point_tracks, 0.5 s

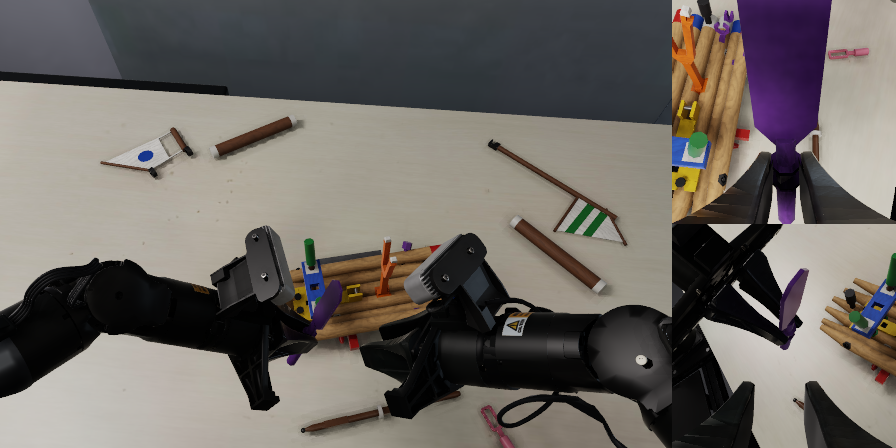R 46 114 499, -73 11 68, 61 -35 71, 26. L -38 120 569, 70 29 66, 27 74 -62, 14. Camera 734, 0 -55 -83
0: (503.8, 351.4, 0.418)
1: (370.7, 357.3, 0.482)
2: (397.3, 332.1, 0.515)
10: (205.9, 315.2, 0.491)
11: (304.7, 348.8, 0.559)
12: (297.4, 321.8, 0.580)

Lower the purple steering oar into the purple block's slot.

0: (498.5, 350.1, 0.423)
1: (366.1, 357.5, 0.485)
2: (392.2, 331.7, 0.520)
10: (207.8, 302.2, 0.463)
11: (332.8, 315.6, 0.508)
12: (325.3, 305.4, 0.525)
